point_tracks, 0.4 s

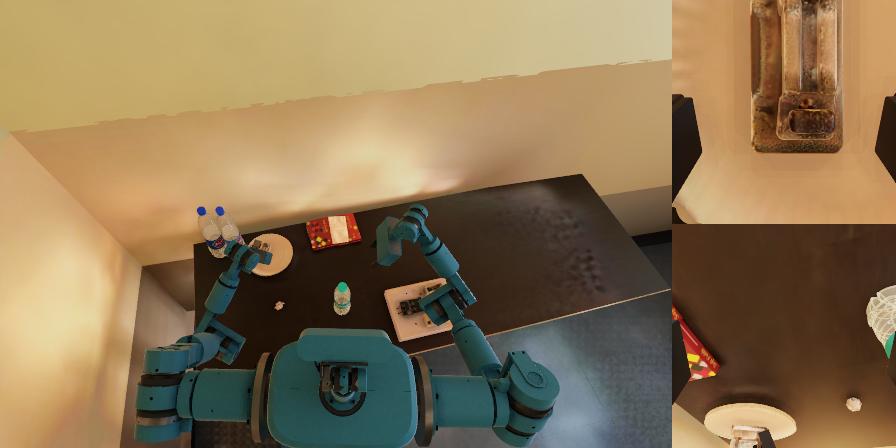R 136 113 1316, -36 49 80, -3 85 -53, 72. L -304 128 1454, 9 17 98, 96 24 -13, 65. Camera 1344, 0 -54 -84
0: (389.5, 240.3, 1.220)
1: (373.4, 244.1, 1.340)
2: (374.0, 266.9, 1.292)
10: (249.8, 253.5, 1.336)
11: (269.6, 258.8, 1.448)
12: (249.8, 253.4, 1.459)

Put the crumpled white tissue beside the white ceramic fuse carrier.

0: (388.7, 240.6, 1.221)
1: (372.5, 244.5, 1.340)
2: (373.3, 267.2, 1.292)
10: (252.0, 245.9, 1.266)
11: (271.5, 258.8, 1.371)
12: (248.8, 252.7, 1.384)
